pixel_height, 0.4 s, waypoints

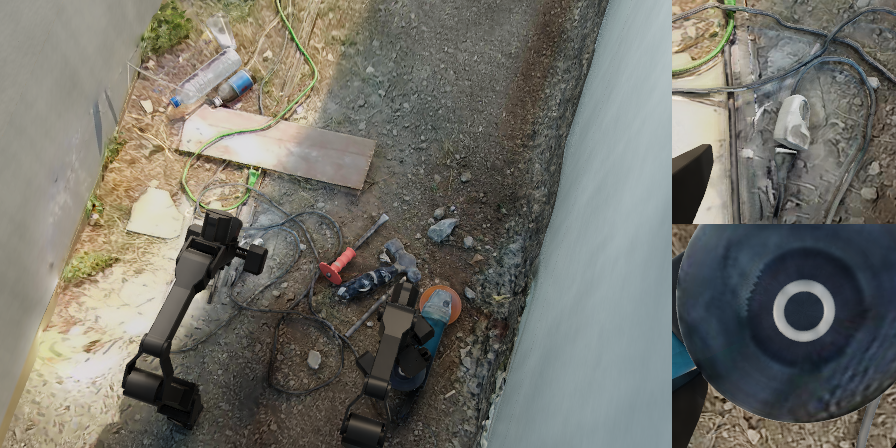R 139 1675 410, 9 99 -11, -80 1 -60, 83. L -232 1562 652, 20 82 54, 94 0 -35, 85. Camera 1764, 0 91 41, 100 0 0

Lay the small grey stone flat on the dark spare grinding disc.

R386325082502496501496 L236244202500500500501
